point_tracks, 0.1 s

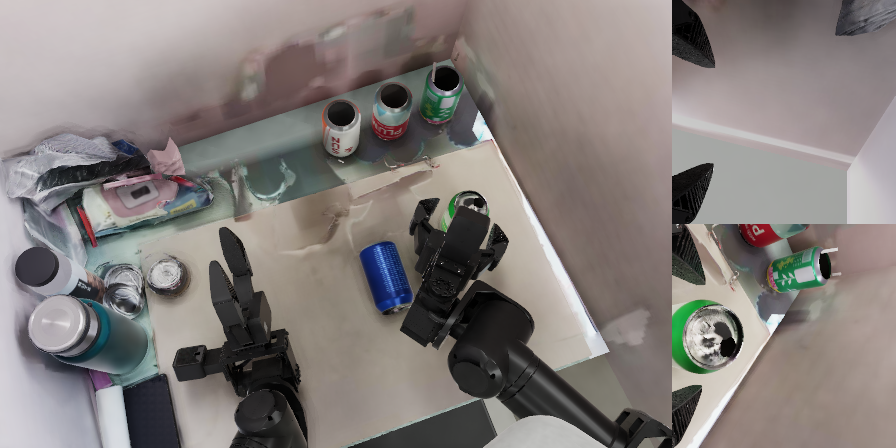R 214 -22 1000, 37 -54 76, 90 41 -14, 92. L -162 21 829, -25 -86 -44, 4 45 -89, 92. Camera 1023, 0 -31 -95
0: (450.7, 252.8, 0.909)
1: (435.4, 196.3, 1.008)
2: (499.3, 224.6, 0.992)
10: (244.4, 310.1, 0.882)
11: (210.4, 260.1, 0.779)
12: (221.3, 221.2, 0.879)

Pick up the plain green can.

0: (452.6, 249.0, 0.915)
1: (448.4, 197.7, 1.010)
2: (489.3, 215.9, 1.001)
10: (244.4, 310.1, 0.882)
11: (210.5, 260.1, 0.779)
12: (221.3, 221.1, 0.879)
